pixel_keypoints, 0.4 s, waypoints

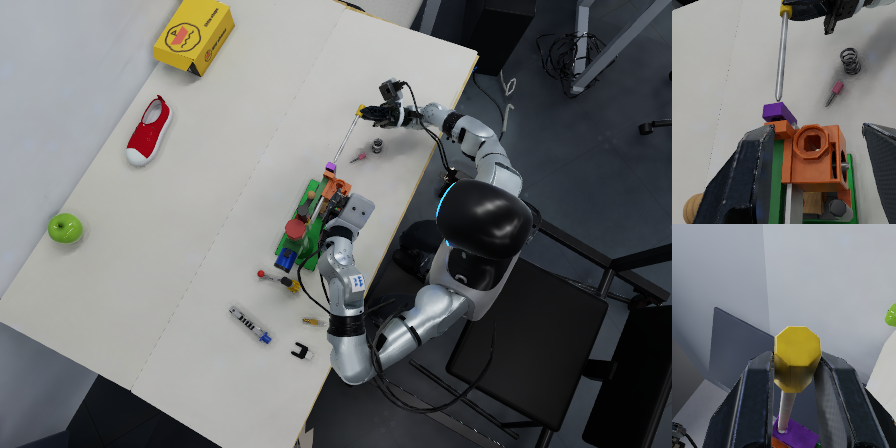R 64 -273 1106, -89 1 -46, -46 1 89, 16. L 24 -55 931, 15 -72 68, 86 43 27, 39. Camera 1159, 0 -24 -97

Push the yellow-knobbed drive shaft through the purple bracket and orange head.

R563348497526339503521341490 L503525500525470501498450499
